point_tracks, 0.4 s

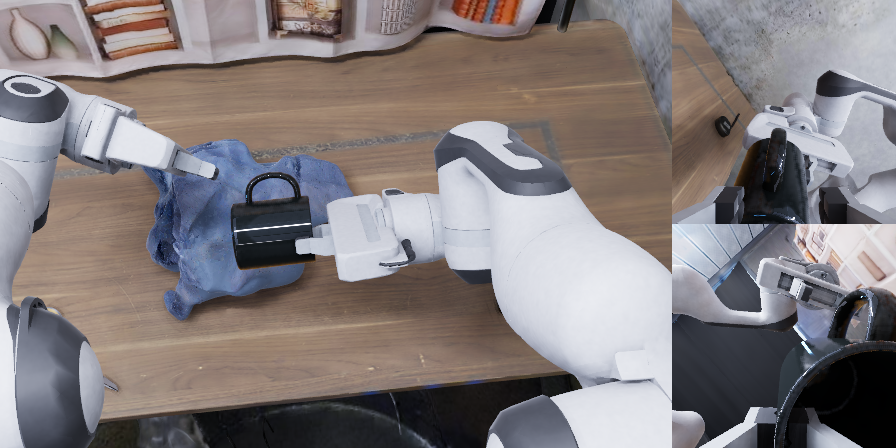R -40 23 897, -99 12 -4, -7 -34 94, 6. L -164 -68 910, 94 32 9, 9 2 -100, 42. Camera 1127, 0 -47 -88
0: (398.3, 231.1, 0.901)
1: (304.5, 245.8, 0.885)
2: (303.8, 238.4, 0.909)
10: (117.4, 139.7, 0.899)
11: (206.0, 169.7, 0.879)
12: (210.4, 172.3, 0.941)

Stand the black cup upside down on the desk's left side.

0: (398.1, 233.4, 0.890)
1: (303.1, 246.8, 0.873)
2: (302.3, 240.9, 0.892)
10: (117.8, 138.7, 0.906)
11: (204.6, 168.5, 0.882)
12: (210.5, 171.1, 0.945)
